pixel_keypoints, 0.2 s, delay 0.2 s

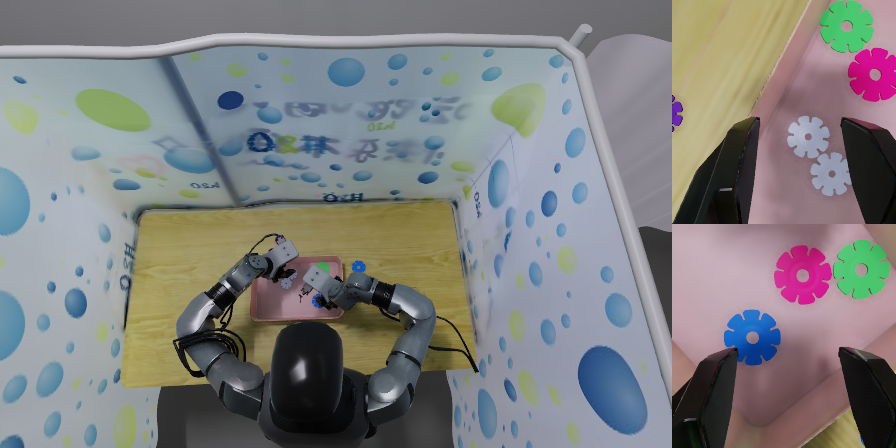R -29 185 1072, -30 9 95, 61 -74 27, 50. L -130 114 1096, 49 5 87, 48 82 -32, 40. Camera 1134, 2 -36 -93

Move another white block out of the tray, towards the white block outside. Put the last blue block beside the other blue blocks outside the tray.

R500610496477621494495588498 L425565501457575502449551500
